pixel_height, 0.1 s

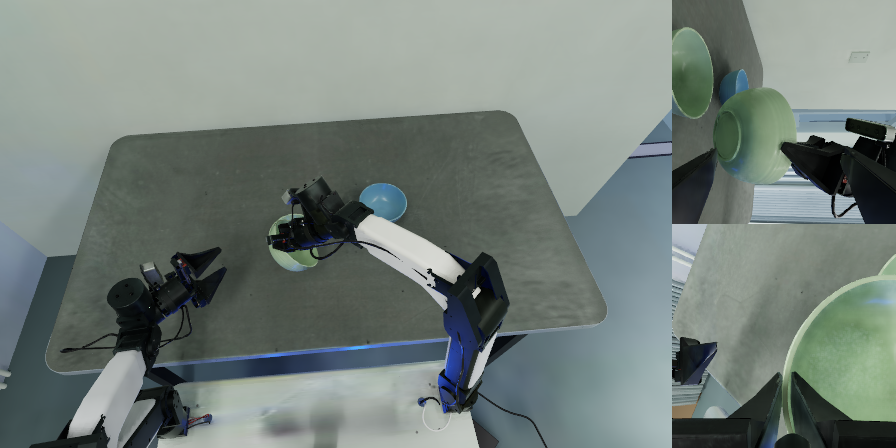R -134 748 431, -72 68 11, 65 61 45, 4. L -253 743 387, 69 9 72, 7 -100 6, 77. Camera 948, -1 84 54, 100 1 0

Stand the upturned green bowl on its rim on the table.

R282239218492502515496 L234256205502510500499
